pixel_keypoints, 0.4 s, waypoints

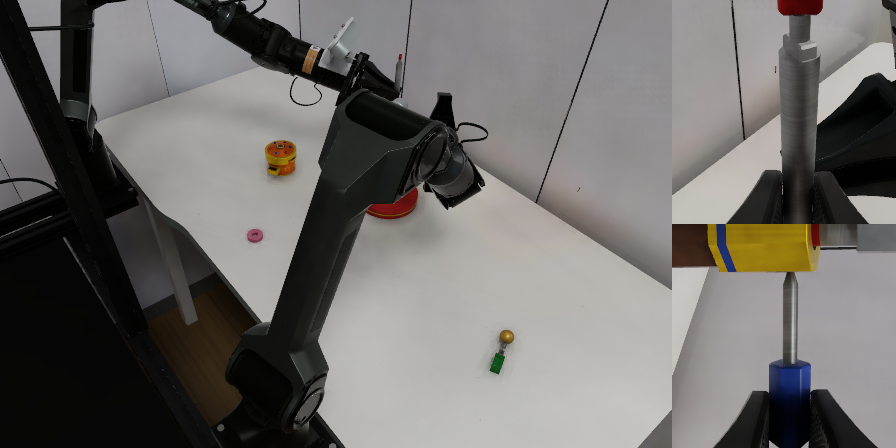R 162 -162 931, -1 -47 88, 8 -88 -47, 13. L 96 -222 909, 94 35 1, -24 66 -71, 10. Camera 702, 0 -72 -69

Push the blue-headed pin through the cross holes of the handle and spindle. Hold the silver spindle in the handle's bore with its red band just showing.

R608402503594372499596356506 L490269498556311502558302494
